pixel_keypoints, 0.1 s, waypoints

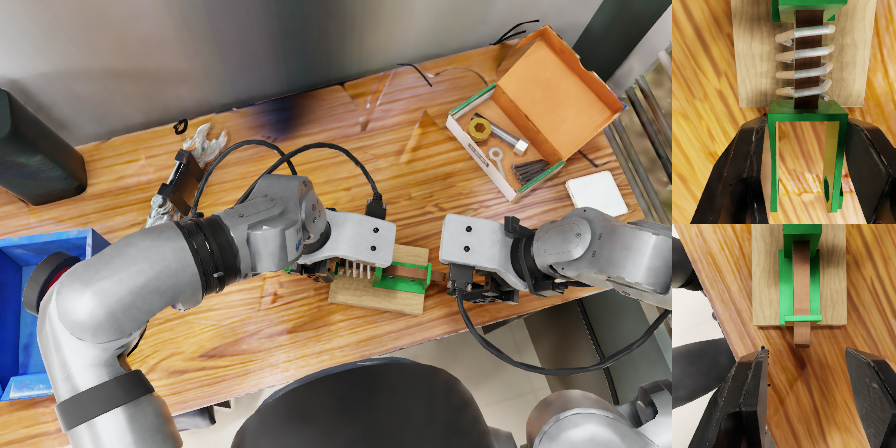R 138 54 626, -48 20 85, 17 -93 32, 42. L -7 44 668, 23 34 91, -16 94 -31, 38. Camera 698, 0 -31 -95

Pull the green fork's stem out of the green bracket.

R701547507615613505621530507 L466503500492564509495541491
